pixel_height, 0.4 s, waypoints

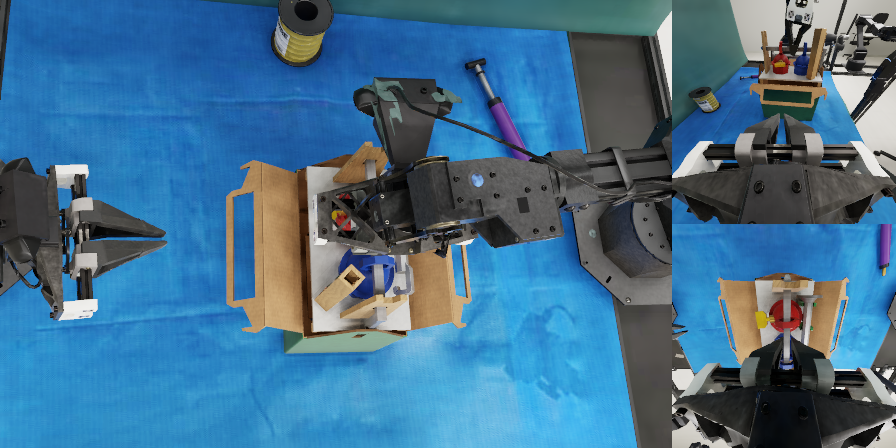R 181 647 204, 4 99 16, 100 -5 5, 9. L -49 701 196, 96 24 16, 16 0 -99, 1. Camera 892, 20 93 30, 98 -21 0

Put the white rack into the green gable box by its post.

R356251152499501501491 L151239191500500500501
